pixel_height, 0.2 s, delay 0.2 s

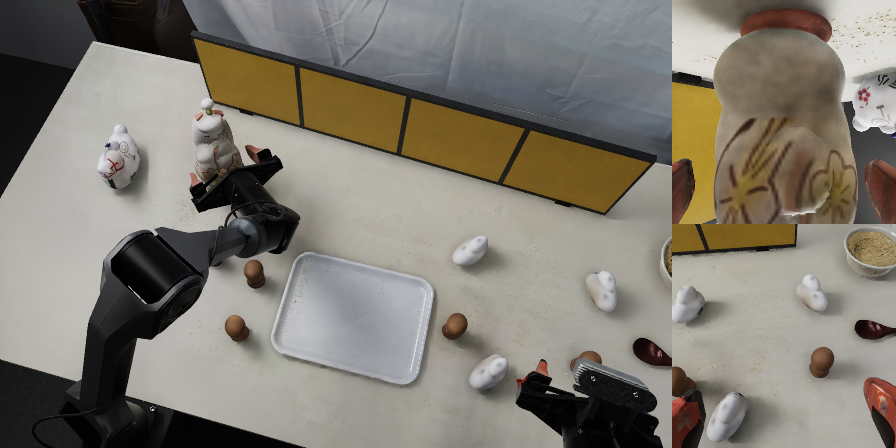R 317 757 132, 30 66 69, 93 -2 -38, 99. L -201 883 536, -50 42 76, -84 -2 -54, 99. Camera 985, 0 90 43, 100 0 0

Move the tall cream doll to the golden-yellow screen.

R582384228500500500501 L232175155493498495501
